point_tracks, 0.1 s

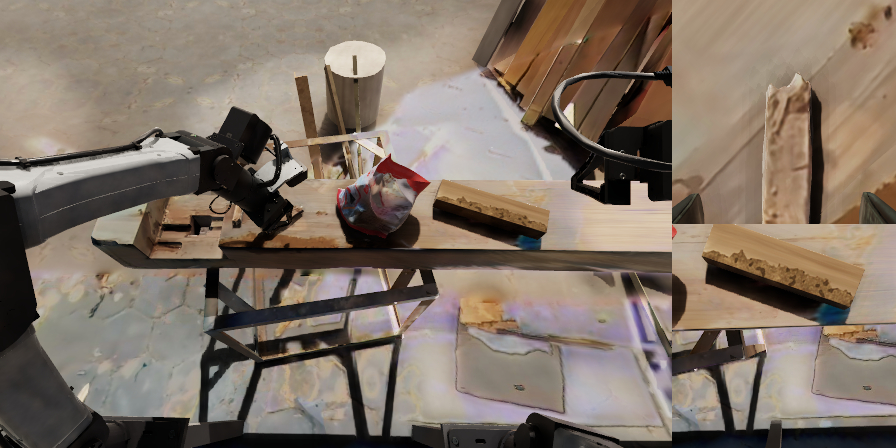R 314 -45 343, 2 5 100, 100 4 -2, 98. L -117 -27 642, 28 25 93, 68 63 -37, 59. Camera 585, -1 -50 -86
0: (783.7, 150.5, 0.223)
1: (573.4, 179.7, 0.344)
2: (685.9, 183.4, 0.342)
10: (244.7, 189.9, 0.530)
11: (289.7, 223.0, 0.627)
12: (265.7, 198.6, 0.656)

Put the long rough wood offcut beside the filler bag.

0: (783.8, 150.5, 0.223)
1: (573.3, 179.7, 0.344)
2: (685.8, 183.4, 0.342)
10: (250.1, 195.7, 0.549)
11: (292.6, 228.2, 0.644)
12: (269.3, 204.0, 0.675)
